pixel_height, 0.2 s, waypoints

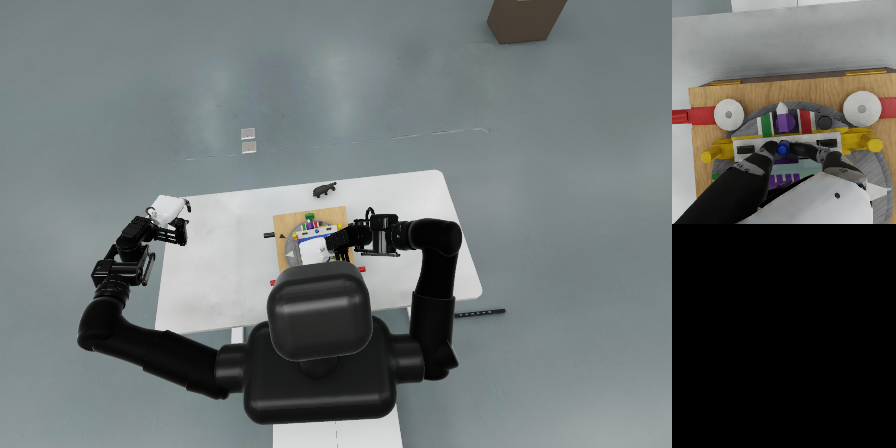R -69 1041 427, 11 99 5, -99 11 -6, 10, tips -3 147 194, -4 162 211, -20 118 166, -41 123 160, -62 131 156. L -498 977 581, 22 93 29, 13 -32 94, 26, tips 13 119 201, 14 166 216, 27 115 170, 49 119 164, 70 124 158. Camera 1151, -1 87 49, 100 1 0

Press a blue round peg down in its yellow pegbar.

R319267111498501499490m500500500 L189216175500500500504t500500500i500499500r500500500
